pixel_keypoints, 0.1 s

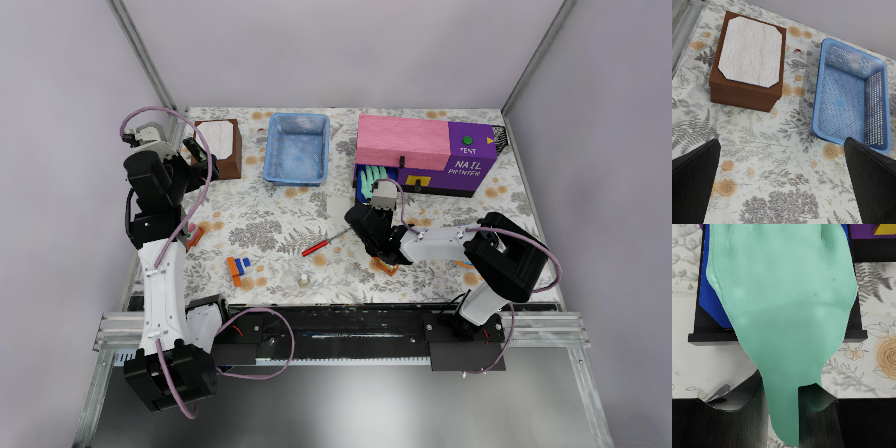R 109 -28 1003, 8 -58 81, 100 9 -3, 12. L -324 -138 816, -8 -71 70, 94 -28 -18, 92. Camera 940, 2 -47 -88

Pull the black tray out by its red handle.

R539551471535507474543508474 L347462500
